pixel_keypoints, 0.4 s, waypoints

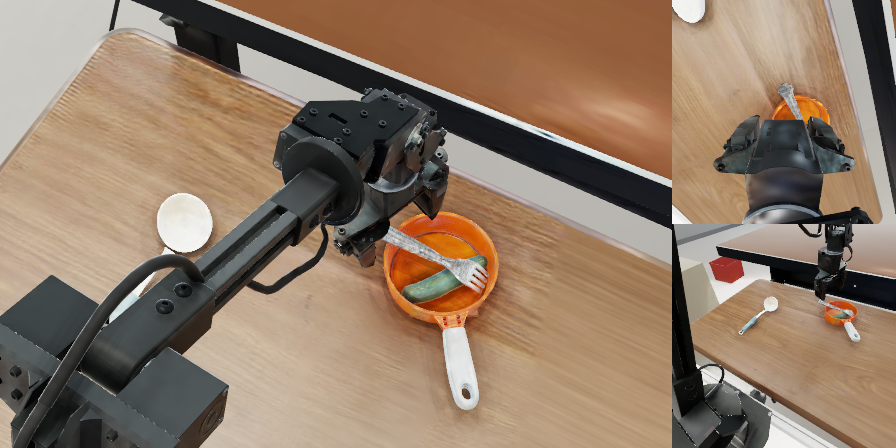R 42 0 810, 6 40 92, 77 -60 21, 52. Camera 804, 0 -47 -88

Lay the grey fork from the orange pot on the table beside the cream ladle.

R541365546516542529558434544
